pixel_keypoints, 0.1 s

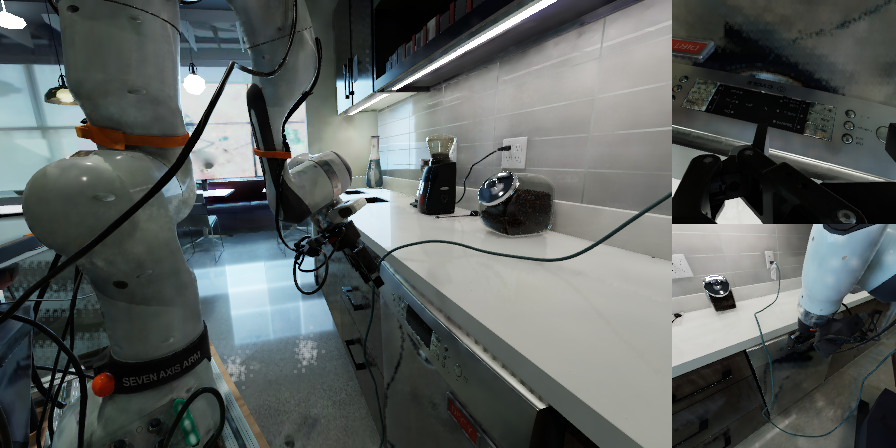R 93 144 733, 55 84 5, -19 7 98, 85. Camera 278, -5 -98 -21

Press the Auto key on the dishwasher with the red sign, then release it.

R507528487542597482527587494
